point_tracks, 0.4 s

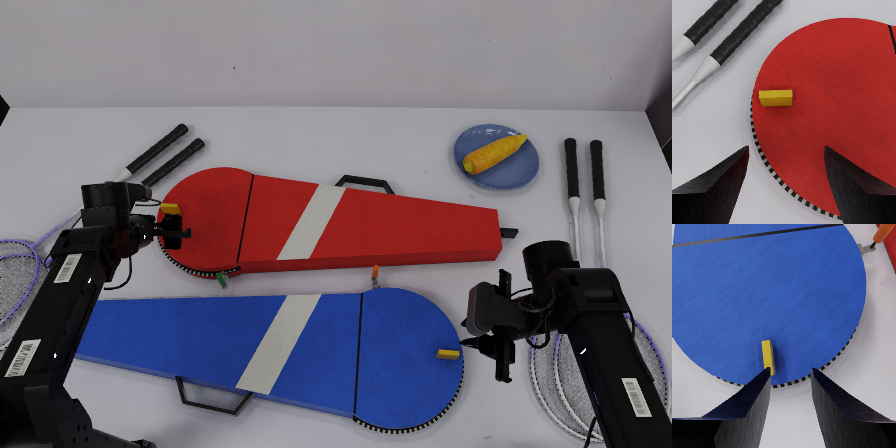R 215 177 778, -49 38 79, 22 -82 53, 30. L -331 3 895, 5 -14 99, 100 8 -4, 61. Camera 880, 0 -52 -85
0: (528.3, 316.6, 0.683)
1: (467.6, 348.1, 0.764)
2: (469.7, 318.9, 0.791)
10: (128.1, 236.0, 0.776)
11: (180.2, 227.4, 0.894)
12: (137.6, 223.9, 0.897)

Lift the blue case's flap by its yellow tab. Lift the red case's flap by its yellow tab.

0: (541.2, 325.9, 0.677)
1: (477.0, 358.1, 0.754)
2: (476.5, 327.9, 0.781)
10: (124.9, 229.3, 0.782)
11: (176.1, 217.7, 0.898)
12: (134.2, 215.3, 0.901)
